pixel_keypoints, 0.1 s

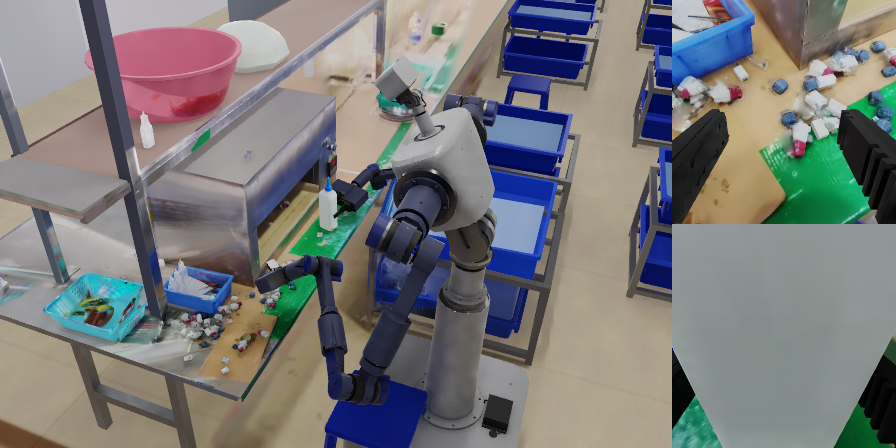R -25 -45 2327, -61 62 -50, -78 -36 52, 57. L -204 175 1909, -47 23 85, 77 -36 53, 49. Base. Camera 1354, 0 -83 -56

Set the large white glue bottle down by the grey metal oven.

R512458503497489507490483499 L450575500442579499426590501 B500500500
